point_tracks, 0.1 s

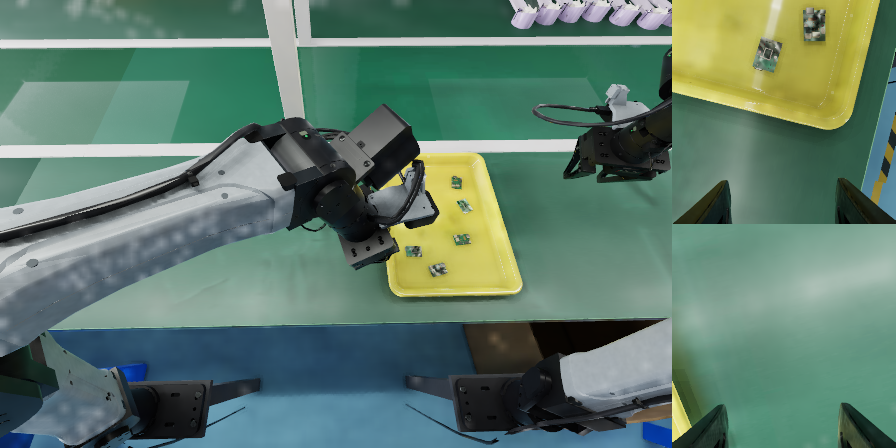R 452 -90 514, 7 29 95, 98 16 -12, 54. L 65 28 454, 40 35 84, 28 83 -48, 53. Camera 552, 1 -45 -89
0: (651.7, 134.8, 0.400)
1: (564.3, 171.3, 0.519)
2: (608.7, 176.7, 0.510)
10: (349.2, 212.9, 0.353)
11: (384.8, 262.3, 0.437)
12: (369.0, 222.9, 0.472)

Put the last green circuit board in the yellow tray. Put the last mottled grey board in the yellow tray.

0: (656.6, 131.0, 0.393)
1: (566.2, 167.4, 0.512)
2: (610.7, 172.8, 0.504)
10: (349.6, 209.5, 0.347)
11: (387.4, 259.3, 0.431)
12: (371.1, 218.7, 0.466)
